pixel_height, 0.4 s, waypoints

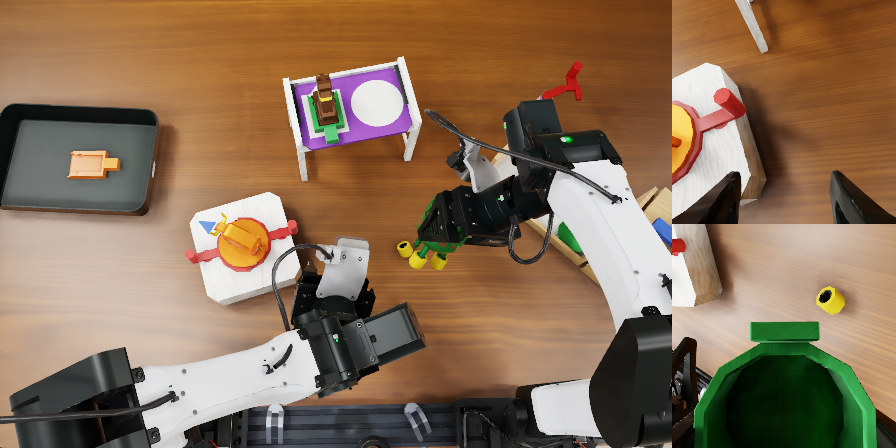R 148 764 226, -56 82 -10, 82 57 10, 64. L -13 794 183, -10 65 76, 97 22 -7, 45. Camera 903, 0 95 30, 100 0 0

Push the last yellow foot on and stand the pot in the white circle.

R511217125547482506487 L389262079491447479501
